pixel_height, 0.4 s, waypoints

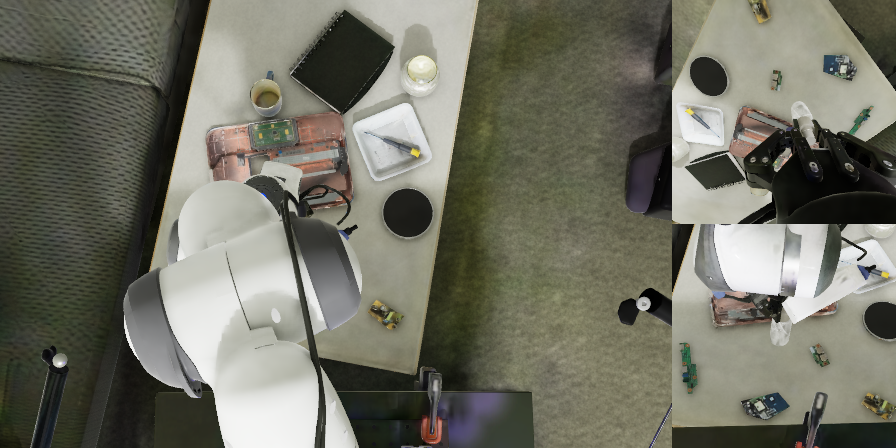R -101 1342 184, 1 100 0, -87 1 -50, 28. Camera 1470, 0 99 15, 100 0 0

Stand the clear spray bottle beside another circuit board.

R312231128500504501472
